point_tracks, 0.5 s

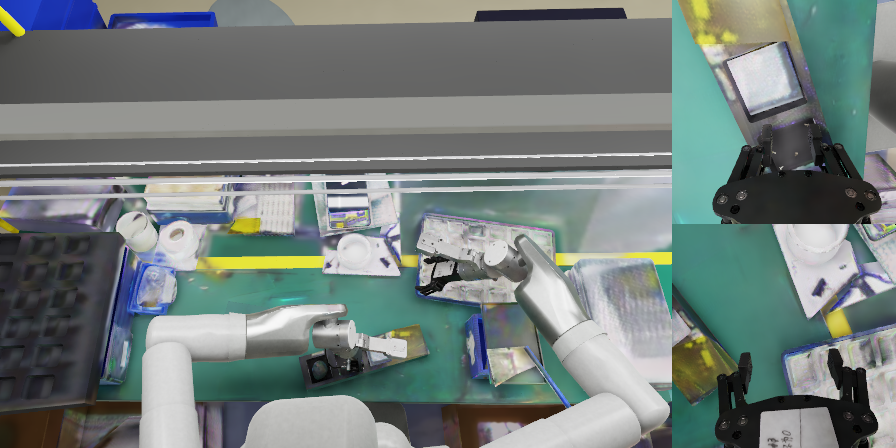R 222 125 1197, -52 18 83, 35 -85 40, 69. L 63 334 1212, 28 42 86, -7 91 -42, 33. Camera 1315, -2 -44 -90
0: (461.2, 269.4, 1.097)
1: (420.6, 290.7, 1.179)
2: (430.5, 258.7, 1.215)
10: (348.8, 347.4, 1.109)
11: (360.4, 367.7, 1.201)
12: (361.4, 346.3, 1.223)

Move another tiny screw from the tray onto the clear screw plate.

0: (461.2, 269.5, 1.097)
1: (420.6, 290.8, 1.179)
2: (430.5, 258.8, 1.215)
10: (344.9, 350.1, 1.118)
11: (342.7, 366.2, 1.219)
12: (347.1, 353.4, 1.232)
